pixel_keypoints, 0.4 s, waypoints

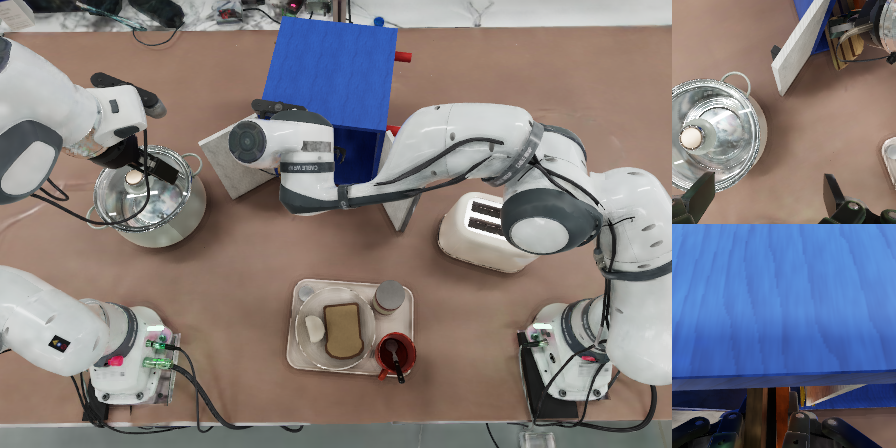R -114 -183 999, 10 -14 99, 99 15 -7, 27. L -340 -97 746, 7 19 98, 92 38 -14, 85. Camera 1036, 0 -35 -94

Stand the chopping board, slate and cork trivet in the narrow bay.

R443386509450389508458391510 L280385499344437499296407499
